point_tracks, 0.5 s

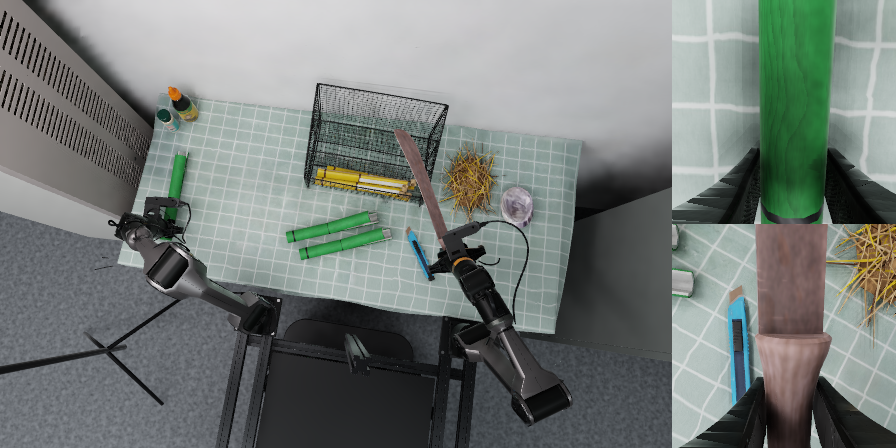R 297 70 1152, -3 -26 97, 93 -36 -7, 26. L -506 11 1313, 4 2 100, 99 11 -4, 34. Camera 1308, 0 -19 -98
0: (462.3, 266.2, 1.036)
1: (440.3, 253.4, 1.154)
2: (456.6, 247.2, 1.151)
10: (149.4, 227.3, 1.193)
11: (176.6, 228.7, 1.312)
12: (159.1, 226.7, 1.314)

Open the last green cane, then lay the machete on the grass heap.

0: (462.3, 266.2, 1.037)
1: (444.9, 251.6, 1.153)
2: (452.0, 248.9, 1.152)
10: (152.9, 231.0, 1.141)
11: (175.7, 226.9, 1.260)
12: (169.0, 225.6, 1.260)
